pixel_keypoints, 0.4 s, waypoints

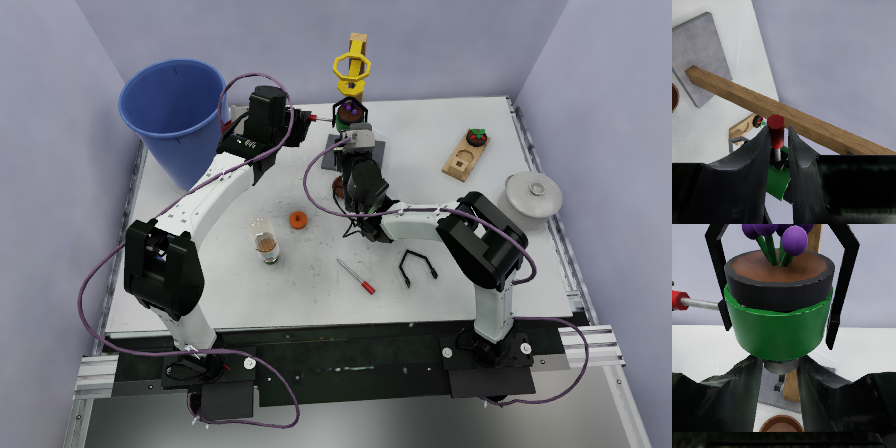R 31 -201 937, -8 -93 35, 100 -7 3, 31. L -68 -237 906, 17 -52 83, 9 -84 -54, 13. Camera 957, 0 -47 -88

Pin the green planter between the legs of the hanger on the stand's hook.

R518439500510370501517370499 L457369501472336505471350497
